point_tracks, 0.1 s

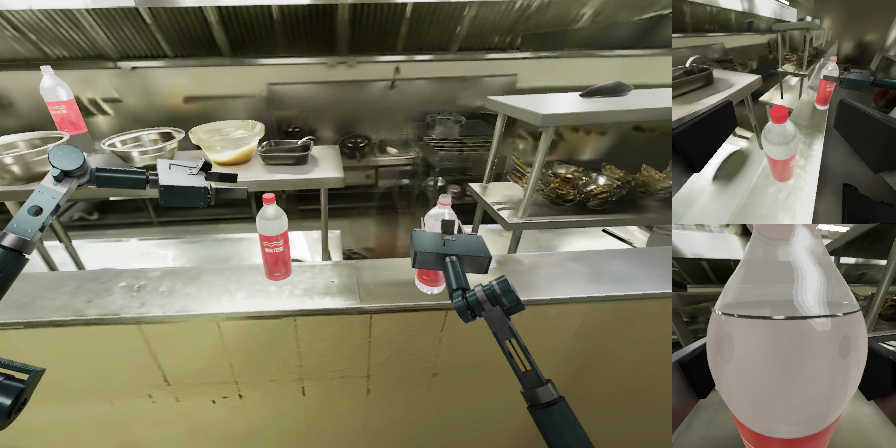R 253 4 779, 14 -49 86, 99 7 -12, 78. L -225 -88 721, 86 -1 51, 46 47 -76, 80. Base. Head 0 31. Camera 615, -1 -86 -52
0: (448.2, 253.4, 0.675)
1: (419.5, 224.0, 0.784)
2: (460.8, 226.9, 0.773)
10: (176.8, 181.7, 0.659)
11: (241.3, 193.6, 0.683)
12: (231.4, 177.0, 0.759)
base: (0.000, 0.000, 0.000)
head: (0.000, 0.548)

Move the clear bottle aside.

0: (453.1, 249.9, 0.690)
1: (427.3, 221.9, 0.799)
2: (461.6, 223.7, 0.789)
10: (176.8, 181.7, 0.659)
11: (241.3, 193.6, 0.683)
12: (231.4, 177.1, 0.759)
head: (0.000, 0.547)
